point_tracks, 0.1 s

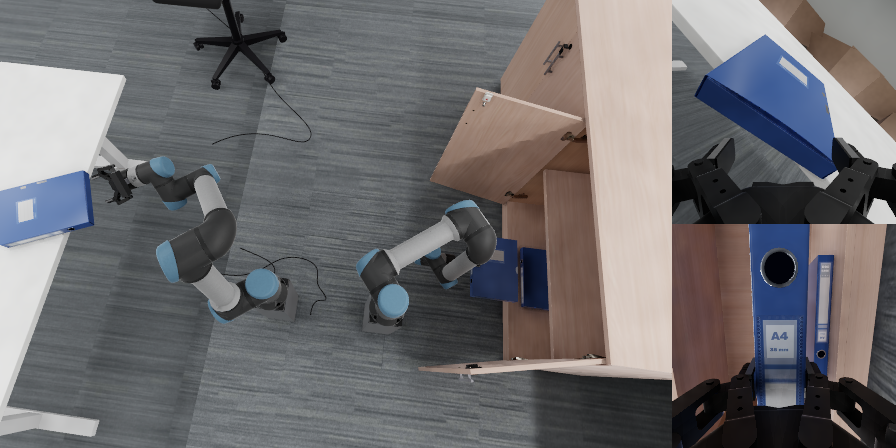R 703 209 2026, 99 14 -4, -1 33 94, 36. L -872 -128 1488, -93 26 25, -34 -87 -35, 85. Camera 2183, 0 -33 -94
0: (451.3, 262.0, 2.031)
1: (477.0, 264.0, 2.000)
2: (473.3, 266.6, 2.053)
10: (126.9, 180.2, 1.458)
11: (93.3, 176.6, 1.470)
12: (108.6, 202.1, 1.506)

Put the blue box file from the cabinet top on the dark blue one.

0: (468.0, 265.1, 2.041)
1: (492.4, 268.0, 2.027)
2: (491.0, 268.8, 2.046)
10: (128.9, 184.7, 1.484)
11: (91.7, 180.5, 1.470)
12: (109.2, 202.7, 1.535)
